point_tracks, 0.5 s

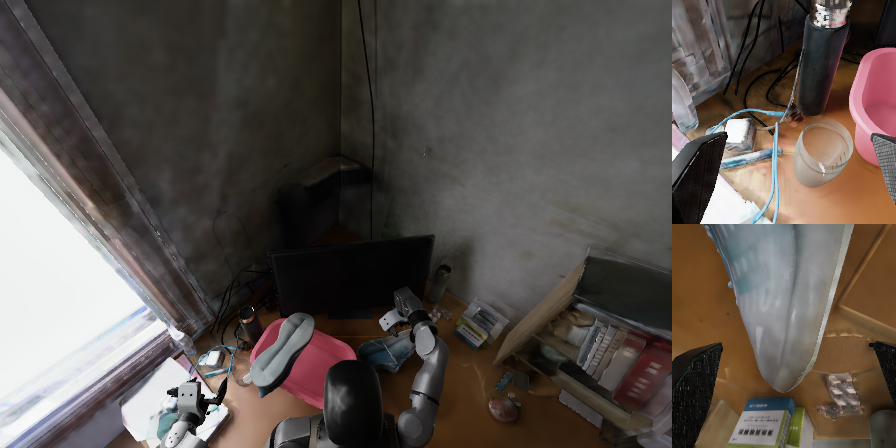R 246 372 1008, 18 81 57, -34 -49 80, 82. L -355 440 818, 4 -36 93, 100 0 -4, 82. Camera 1110, 0 -70 -71
0: (405.4, 309.0, 0.940)
1: (415.0, 343.2, 0.967)
2: (399.3, 320.0, 1.049)
10: (188.6, 422.2, 0.707)
11: (228.2, 380.2, 0.816)
12: (192.6, 379.3, 0.820)

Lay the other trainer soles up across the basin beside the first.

0: (406.8, 319.0, 0.970)
1: (413.8, 347.1, 1.011)
2: (405.1, 333.4, 1.060)
10: (188.6, 422.2, 0.707)
11: (228.2, 380.2, 0.816)
12: (192.7, 379.3, 0.820)
